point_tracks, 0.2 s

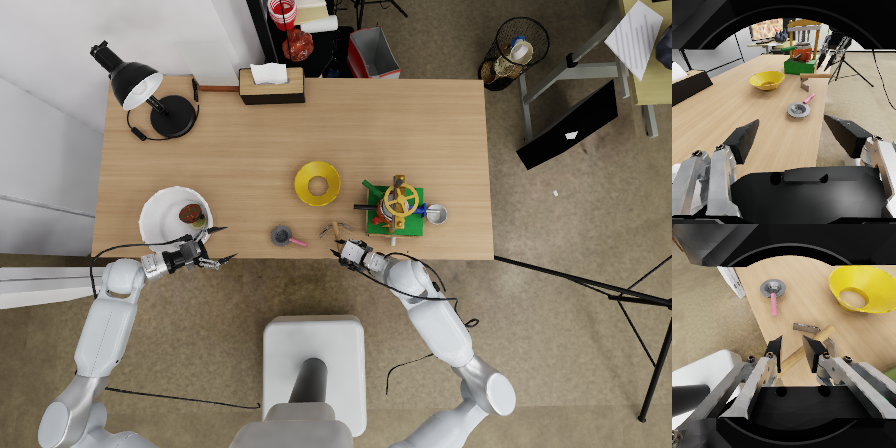R -4 71 1044, -65 -23 73, 44 -89 11, 30. L -323 52 1010, 85 -32 41, 39 91 -12, 89. Camera 1127, 0 -13 -99
0: (361.1, 257.5, 0.957)
1: (331.3, 253.3, 1.042)
2: (338.2, 239.2, 1.047)
10: (191.0, 254.7, 0.960)
11: (237.7, 257.3, 1.003)
12: (225.1, 224.8, 1.016)

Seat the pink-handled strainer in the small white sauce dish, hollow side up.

0: (353.8, 256.0, 0.961)
1: (325.1, 252.8, 1.047)
2: (331.6, 238.6, 1.052)
10: (191.0, 254.7, 0.960)
11: (237.7, 257.4, 1.003)
12: (225.1, 224.7, 1.016)
